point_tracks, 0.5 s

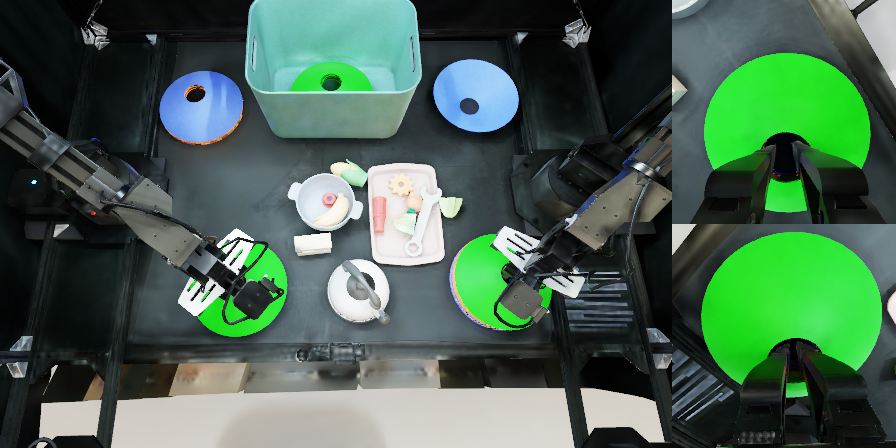R 327 99 754, -9 41 91, -79 -58 18, 5. L -188 110 751, 11 37 92, -57 78 -25, 13. Camera 814, 1 -31 -95
0: (546.7, 255.3, 0.645)
1: (516.1, 280.8, 0.752)
2: (504.6, 272.7, 0.757)
10: (210.2, 264.7, 0.640)
11: (230.1, 289.9, 0.746)
12: (241.1, 275.5, 0.755)

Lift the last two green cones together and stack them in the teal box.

0: (552.1, 252.8, 0.633)
1: (529.3, 286.2, 0.736)
2: (498.6, 264.7, 0.747)
10: (206.6, 261.3, 0.626)
11: (222.6, 295.4, 0.728)
12: (244.9, 266.4, 0.744)
